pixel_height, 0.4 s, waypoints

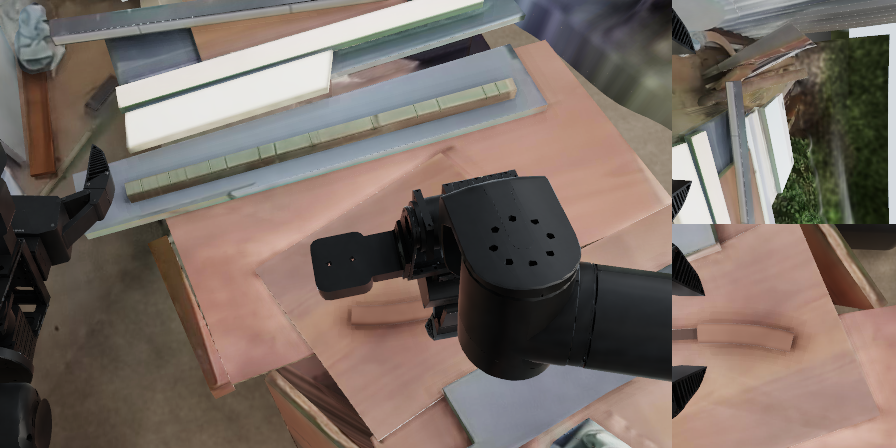R 99 845 251, -1 100 0, -20 -1 98, 57. L -302 796 407, 1 28 96, 100 1 -2, 94. Camera 908, 0 93 37, 100 0 0

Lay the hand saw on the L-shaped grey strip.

R426306016500503499496
